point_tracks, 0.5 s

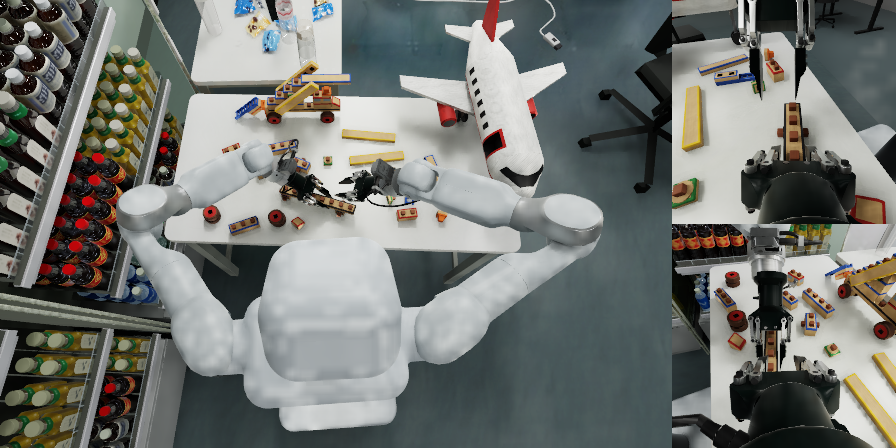R 10 -108 1188, -67 3 74, 30 -90 30, 41. L -24 -71 1271, 68 43 59, -31 90 -30, 37. Camera 1216, -1 -32 -95
0: (367.5, 185.3, 1.099)
1: (336.2, 198.0, 1.179)
2: (342.2, 180.6, 1.198)
10: (302.0, 184.9, 1.199)
11: (325.9, 210.3, 1.262)
12: (331.3, 194.9, 1.279)

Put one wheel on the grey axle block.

0: (367.6, 185.3, 1.099)
1: (336.3, 198.0, 1.179)
2: (342.2, 180.6, 1.198)
10: (302.3, 184.8, 1.199)
11: (327.8, 205.3, 1.268)
12: (329.7, 199.9, 1.274)
